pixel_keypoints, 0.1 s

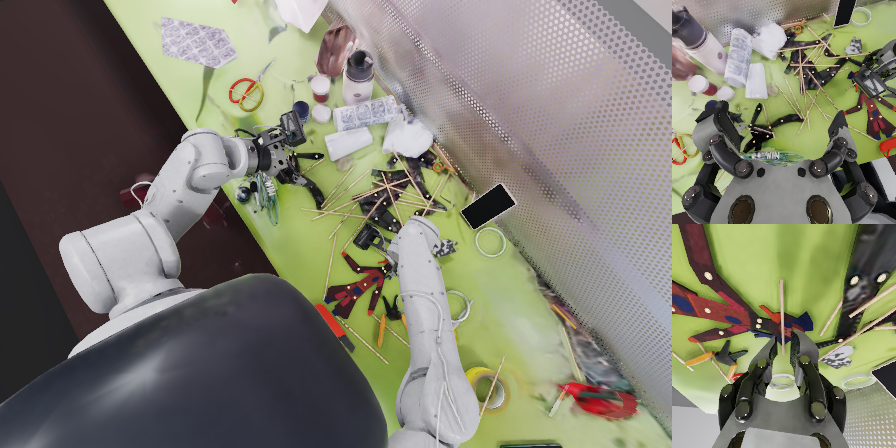R 168 100 998, 0 25 97, 58 -79 20, 17. L -71 -155 861, 75 -12 66, 33 92 -21, 121. Camera 1028, 0 -25 -97

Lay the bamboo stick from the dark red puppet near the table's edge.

R567545509555562509561549507
